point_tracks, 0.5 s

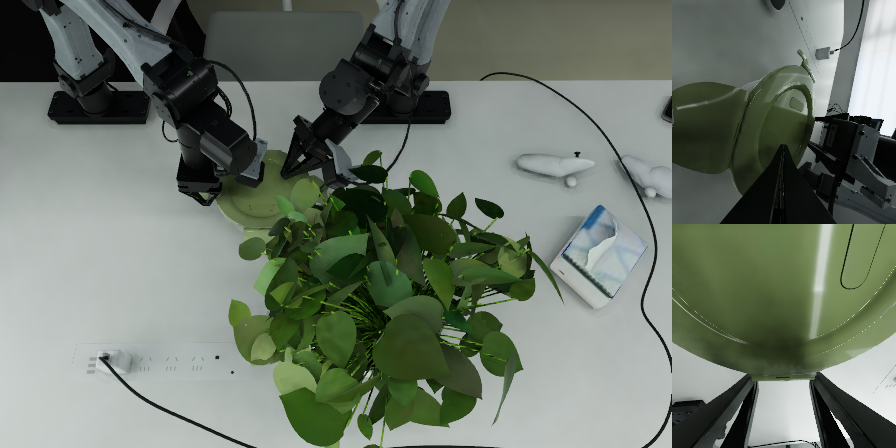R -223 -65 878, -10 50 86, 0 87 -50, 53. L -83 -91 875, -70 66 29, -50 -16 -85, 0. Camera 834, 1 -46 -89
0: (198.8, 143.0, 0.774)
1: (210.9, 169.7, 0.896)
2: (205.3, 204.6, 0.859)
10: (336.7, 122.6, 0.841)
11: (285.2, 170.4, 0.866)
12: (291.8, 173.3, 0.883)

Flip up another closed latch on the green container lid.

0: (201.0, 180.8, 0.751)
1: (198.2, 213.5, 0.861)
2: (222.1, 234.7, 0.843)
10: (336.0, 121.4, 0.832)
11: (283.6, 169.3, 0.858)
12: (290.4, 172.4, 0.875)
